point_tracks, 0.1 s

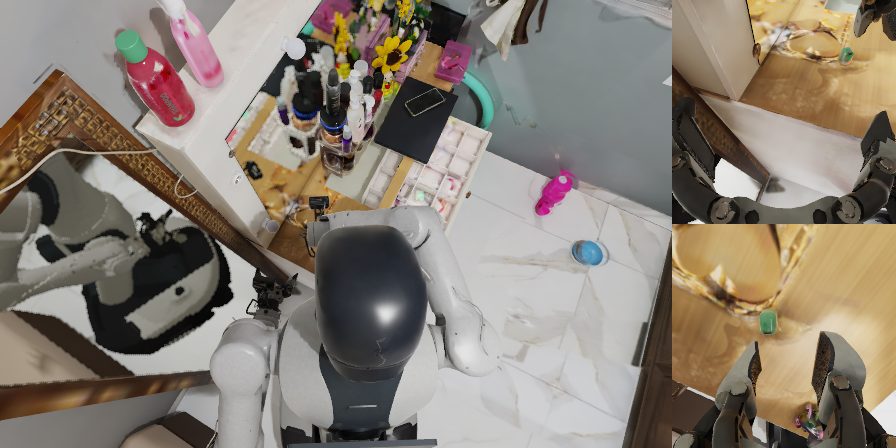R -41 21 1318, -3 -5 100, 100 -7 3, 45. L -200 161 1236, 12 -84 53, 99 11 -5, 121. Camera 1449, -1 -30 -95
0: (325.0, 231.8, 1.198)
1: (316.3, 230.2, 1.317)
2: (333.8, 229.0, 1.319)
10: (271.0, 303.3, 1.173)
11: (298.5, 272.7, 1.233)
12: (258.7, 267.8, 1.239)

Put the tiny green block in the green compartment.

0: (322.0, 233.0, 1.199)
1: (313.7, 231.5, 1.318)
2: (331.4, 230.0, 1.319)
